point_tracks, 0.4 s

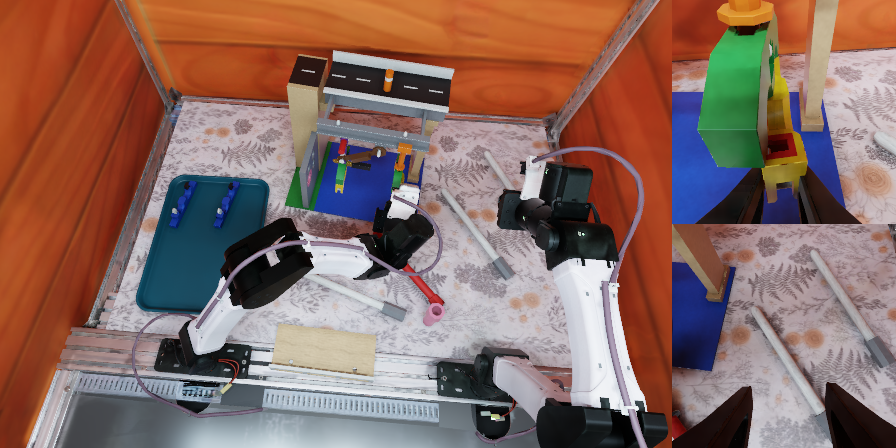R 349 -43 806, 4 -28 96, 100 8 -2, 41. L 150 -58 965, 17 -69 70, 98 18 -7, 20. Camera 940, 2 -47 -88
0: (539.0, 218.0, 0.691)
1: (496.9, 200.9, 0.807)
2: (527.8, 203.3, 0.806)
10: (395.9, 235.4, 0.881)
11: (407.7, 200.9, 0.964)
12: (391.2, 198.0, 0.967)

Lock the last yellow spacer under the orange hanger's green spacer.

0: (538.9, 218.0, 0.691)
1: (496.6, 200.9, 0.807)
2: (528.1, 203.3, 0.806)
10: (396.5, 231.0, 0.870)
11: (404.0, 197.4, 0.957)
12: (395.6, 196.0, 0.959)
